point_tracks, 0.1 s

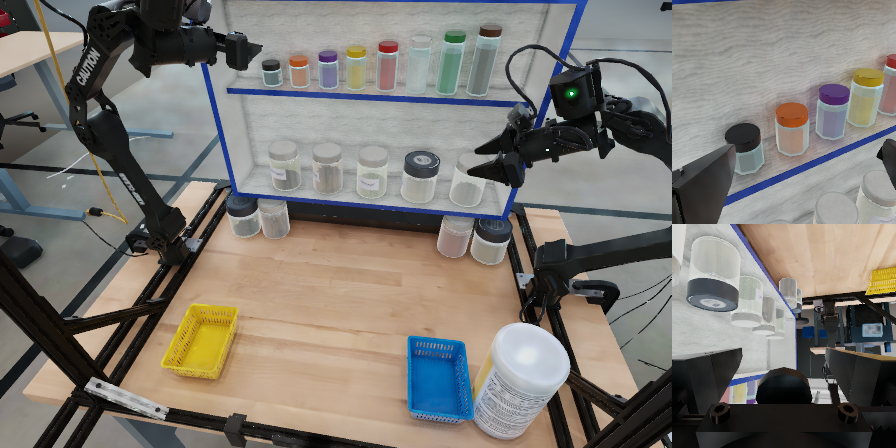R 277 -123 725, -77 15 62, -42 60 -68, 80. L -181 -346 718, 60 -36 71, 79 39 -47, 77. Camera 740, -2 -75 -66
0: (546.6, 143.6, 0.651)
1: (481.6, 149.1, 0.759)
2: (473.2, 174.1, 0.691)
10: (187.5, 46.4, 0.633)
11: (260.0, 49.3, 0.695)
12: (226.3, 41.0, 0.741)

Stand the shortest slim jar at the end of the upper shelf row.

0: (543.7, 144.0, 0.653)
1: (479.5, 150.3, 0.762)
2: (471.1, 175.2, 0.694)
10: (183.4, 44.5, 0.627)
11: (258.1, 48.3, 0.686)
12: (224.6, 39.4, 0.735)
